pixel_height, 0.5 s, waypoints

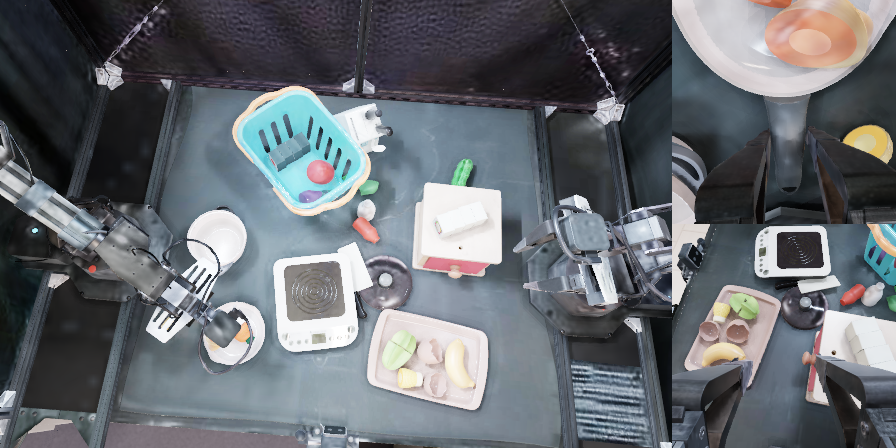R 300 671 175, -66 75 -6, -9 0 100, 48. L -249 877 149, 1 100 -1, -55 -1 -84, 24. Camera 923, 2 94 34, 100 -2 0

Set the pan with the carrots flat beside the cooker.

R522268243501500496501 L199307035501500501514
